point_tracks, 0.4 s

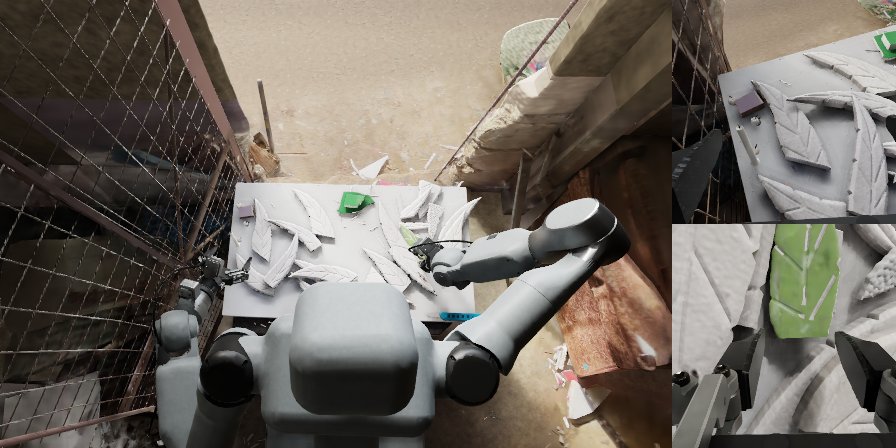R 298 101 1383, 6 -2 100, 67 -74 -6, 49. L -287 79 1211, 27 -55 79, 95 28 -12, 100. Camera 1389, -1 -31 -95
0: (434.3, 259.1, 1.264)
1: (420.7, 263.0, 1.385)
2: (435.2, 247.4, 1.381)
10: (213.8, 279.4, 1.116)
11: (254.4, 258.0, 1.204)
12: (215.3, 245.6, 1.219)

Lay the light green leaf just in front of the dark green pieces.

0: (433.6, 258.6, 1.272)
1: (420.1, 262.4, 1.394)
2: (434.6, 246.9, 1.390)
